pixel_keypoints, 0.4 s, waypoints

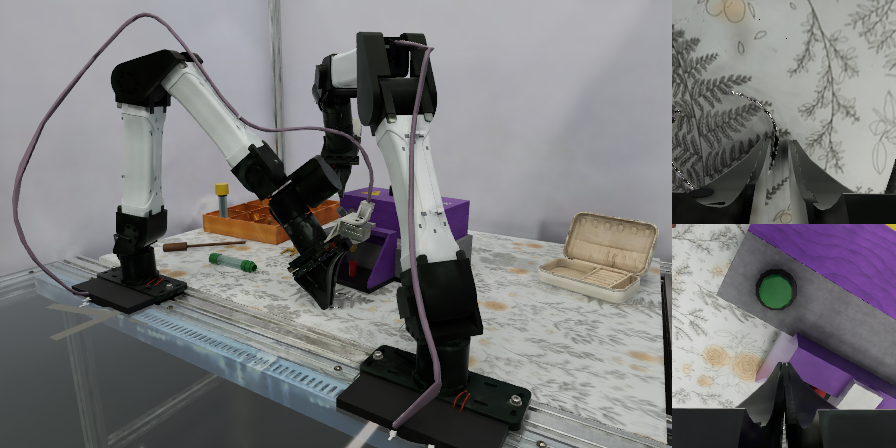R 11 -73 977, 9 72 69, 98 5 -18, 0. L -14 131 798, 55 83 -5, -39 20 -90, 13. Camera 350, -1 -97 -26

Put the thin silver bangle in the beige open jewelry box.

R500380500501449500510449500 L446480489479570487488560494
